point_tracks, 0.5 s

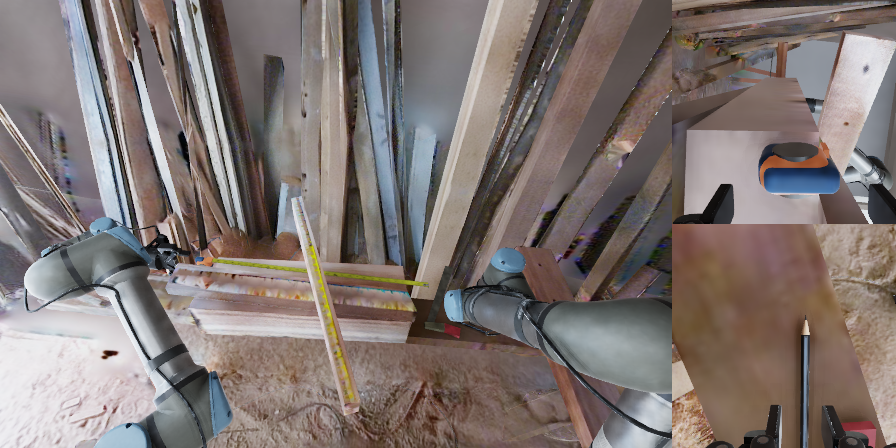R 448 304 1091, 1 70 71, -44 64 -62, 30. L -503 138 1182, 99 10 -9, 2 -77 -64, 87. Camera 1085, 3 -69 -72
0: (485.1, 297.6, 1.005)
1: (475.3, 311.5, 1.106)
2: (472.4, 324.1, 1.075)
10: (160.8, 259.5, 1.192)
11: (189.2, 252.4, 1.147)
12: (196.7, 273.6, 1.216)

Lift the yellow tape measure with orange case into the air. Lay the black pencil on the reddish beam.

0: (481.1, 305.8, 1.030)
1: (471.8, 318.9, 1.131)
2: (469.0, 331.1, 1.101)
10: (172.6, 261.0, 1.189)
11: (201.9, 255.1, 1.147)
12: (208.2, 274.2, 1.210)
